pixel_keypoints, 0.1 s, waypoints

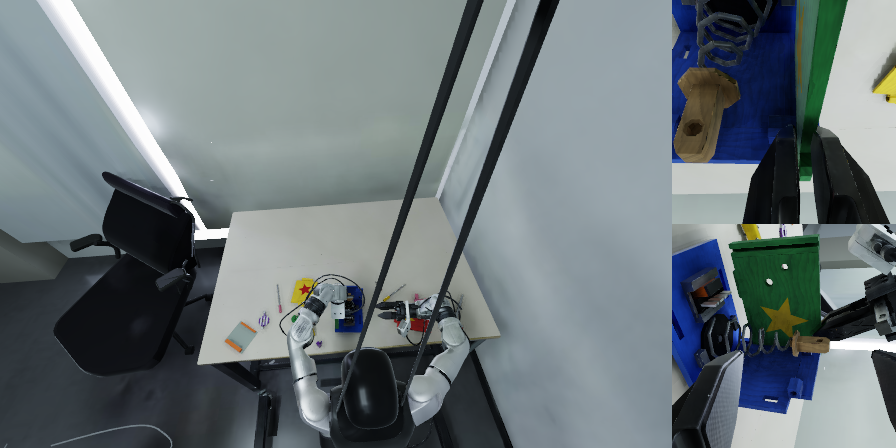R 158 316 980, -96 11 27, -27 -70 -66, 59. L 7 268 1041, 3 24 97, -100 1 3, 6. Camera 1094, -2 -65 -76

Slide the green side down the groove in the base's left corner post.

R577628501545636497541622504 L501606508499605507503605507
